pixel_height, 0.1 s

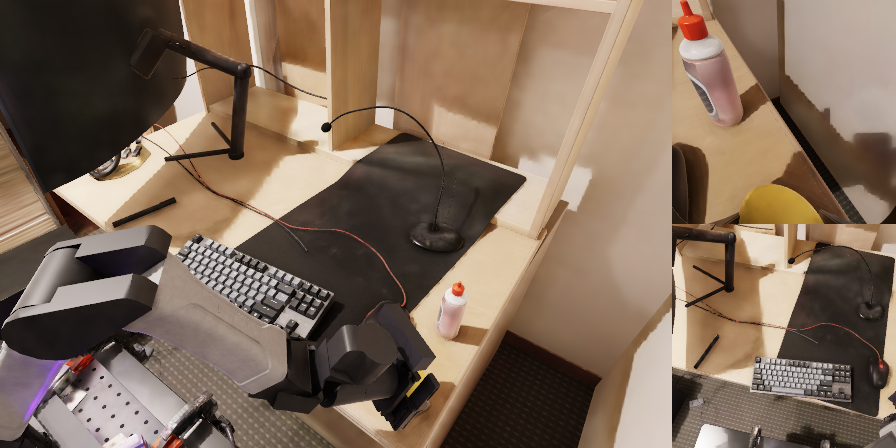R 114 615 319, 79 49 36, 41 0 -91, 58. Camera 628, -1 65 76, 100 1 0

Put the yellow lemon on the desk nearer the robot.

R411389014500500500485
